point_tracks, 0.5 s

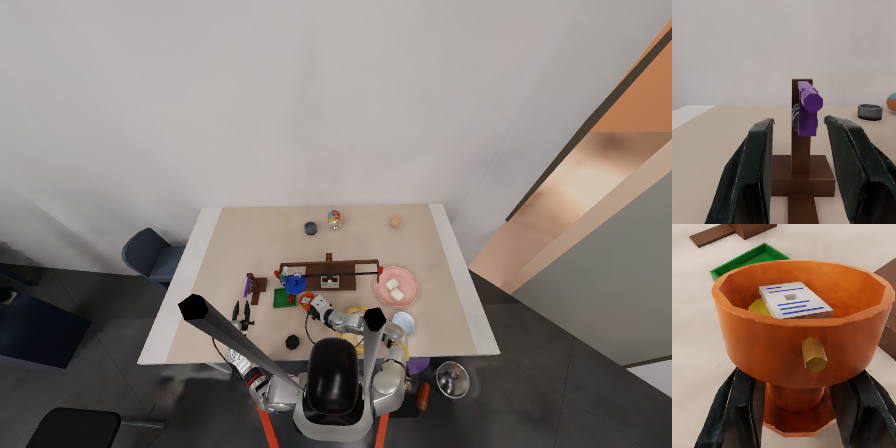R -103 331 1032, -69 -12 71, 62 -61 49, 32. L -360 307 979, -3 -93 37, 100 -3 1, 29. Camera 1077, 0 -63 -78
0: (330.6, 316.5, 0.947)
1: (306.4, 310.3, 1.020)
2: (314.9, 300.4, 1.045)
10: (239.3, 337.5, 0.934)
11: (249.2, 303.3, 0.979)
12: (236.4, 303.7, 0.979)

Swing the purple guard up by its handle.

0: (330.6, 316.5, 0.947)
1: (309.0, 307.1, 1.028)
2: (312.3, 303.4, 1.037)
10: (239.6, 337.1, 0.934)
11: (250.1, 303.1, 0.978)
12: (237.6, 303.2, 0.978)
